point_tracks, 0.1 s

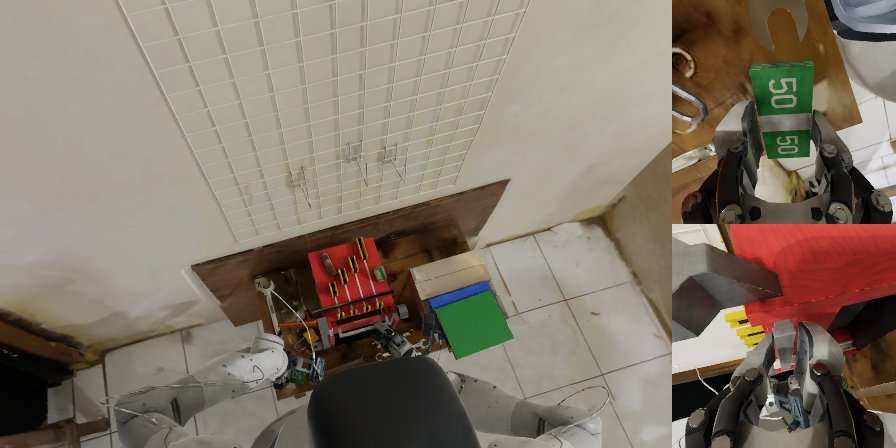R 113 276 1359, -63 -58 52, 7 61 79, 16. L -137 425 1420, 15 43 89, -19 90 -40, 44. Camera 1481, -1 -41 -91
0: (408.7, 357.7, 1.297)
1: (377.6, 322.8, 1.345)
2: (377.7, 328.8, 1.373)
10: (277.1, 366.1, 1.313)
11: (285.2, 385.4, 1.407)
12: (290.3, 362.3, 1.433)

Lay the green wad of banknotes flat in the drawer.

0: (412.7, 370.9, 1.284)
1: (381.1, 336.5, 1.338)
2: (381.1, 339.7, 1.353)
10: (277.0, 366.2, 1.313)
11: (287.0, 377.4, 1.415)
12: (288.6, 370.2, 1.424)
